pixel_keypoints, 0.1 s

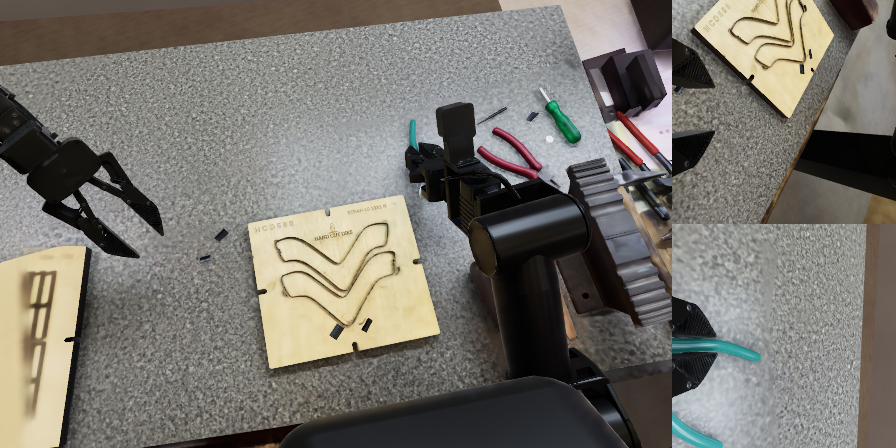R 151 -133 843, -19 -43 89, 97 -25 8, 13. L -272 22 646, 52 68 52, -68 70 -23, 39. Camera 779, 0 -31 -95

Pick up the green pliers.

R606425500575396500586391499 L241431500293547499327499501
